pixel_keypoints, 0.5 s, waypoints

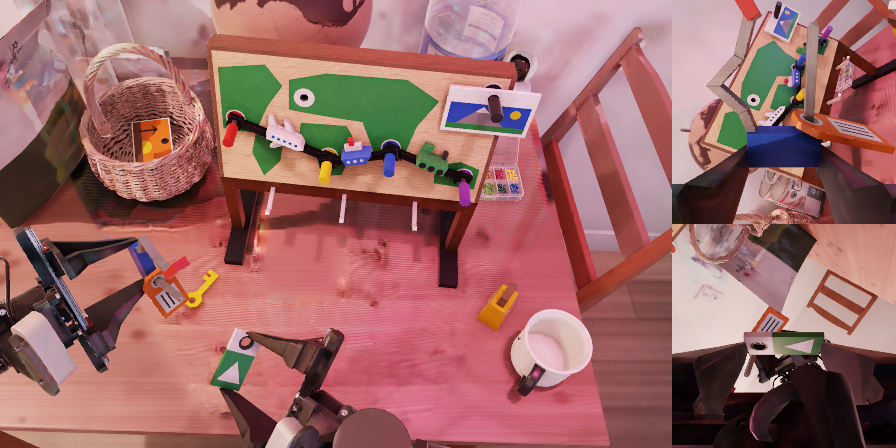R -94 146 583, -78 -43 46, -43 90 11, 64. L -211 41 595, 75 -48 46, 23 84 49, 48. Camera 849, 3 -52 -85

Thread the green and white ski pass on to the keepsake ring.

R501736437384645403379710405 L187653500306572483296543518
